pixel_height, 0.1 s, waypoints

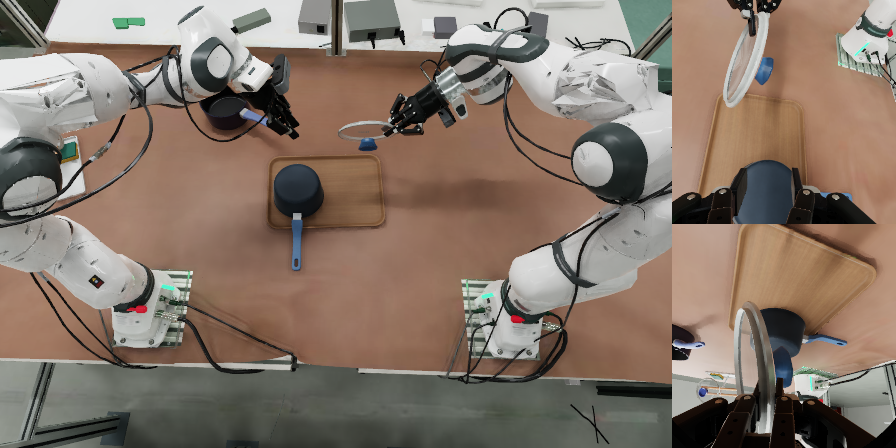R 153 894 651, -75 61 -26, 37 7 -93, 14. L -104 847 617, 55 81 -20, 3 -26 -96, 45. Camera 1153, 1 93 38, 100 -1 0

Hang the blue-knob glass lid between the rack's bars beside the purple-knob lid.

R363117283477509492486 L299106320497521477500
